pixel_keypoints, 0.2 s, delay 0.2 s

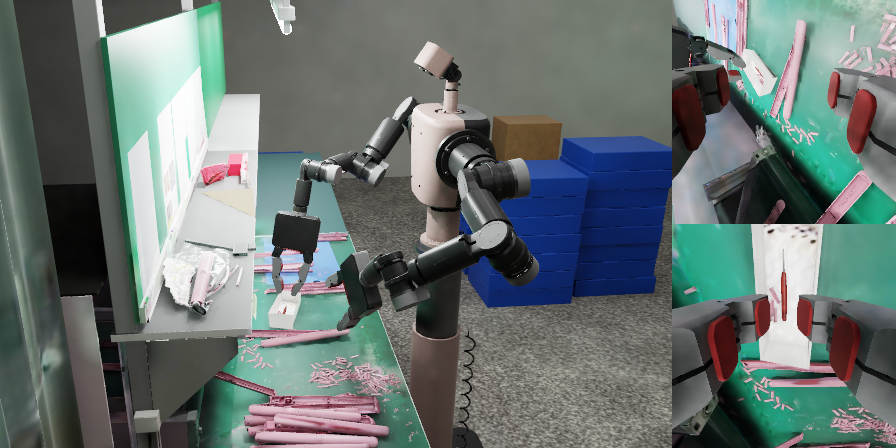R -162 223 2139, -16 96 21, 98 18 -7, 33. L 4 225 1792, -28 35 89, 23 93 -29, 106. Camera 1027, 0 -94 -34

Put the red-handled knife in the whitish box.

R459540502443588503465594503 L514604500507652501496590499
